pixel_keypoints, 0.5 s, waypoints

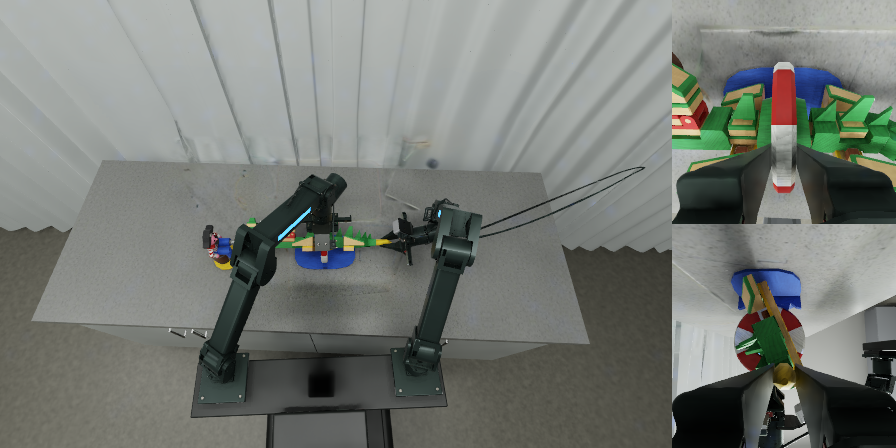R 150 59 1091, -91 20 36, 1 88 -47, 18. L -40 24 1086, 1 47 88, 100 -3 0, 20. Camera 1137, -1 -46 -89

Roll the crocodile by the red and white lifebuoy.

R583531522546538519547547526 L486483500491511500484511500
